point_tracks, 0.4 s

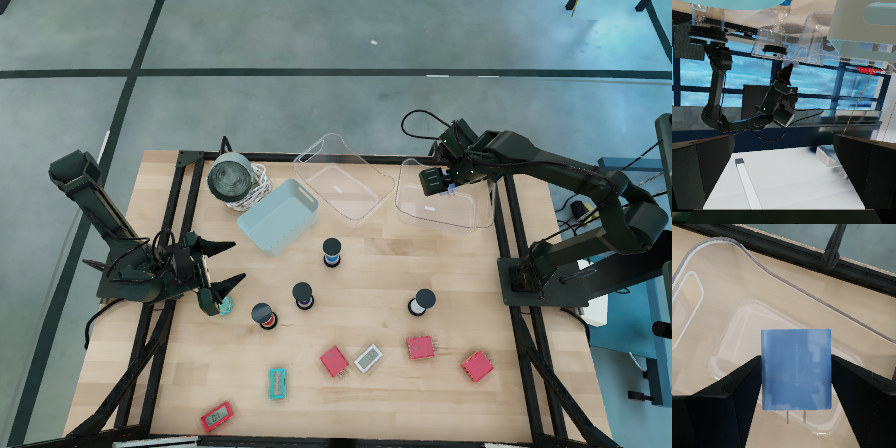R 287 -111 940, -11 9 99, 95 -27 13, 48. L -220 80 796, 92 -33 22, -39 -77 50, 80. Camera 935, 1 -41 -91
0: (468.8, 170.3, 0.822)
1: (434.7, 184.4, 0.936)
2: (458.7, 177.8, 0.945)
10: (180.0, 280.5, 0.770)
11: (229.7, 242.5, 0.821)
12: (241.4, 279.9, 0.771)

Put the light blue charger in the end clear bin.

0: (460.1, 188.5, 0.890)
1: (436.5, 197.7, 1.007)
2: (444.7, 195.4, 1.011)
